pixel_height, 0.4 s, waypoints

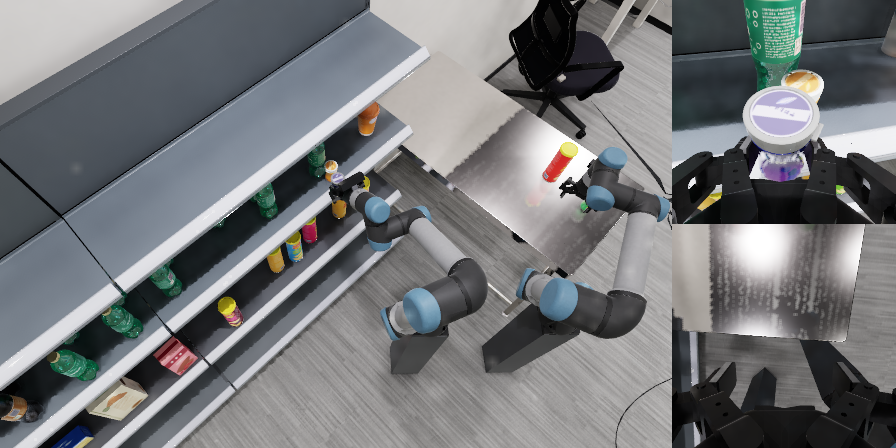R 852 1507 856, 1 100 1, 75 0 -66, 85. L 3 1500 928, -45 57 69, 84 0 54, 41. Camera 2080, 0 89 46, 100 0 0

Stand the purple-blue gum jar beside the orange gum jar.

R574203573 L314183565500517500460
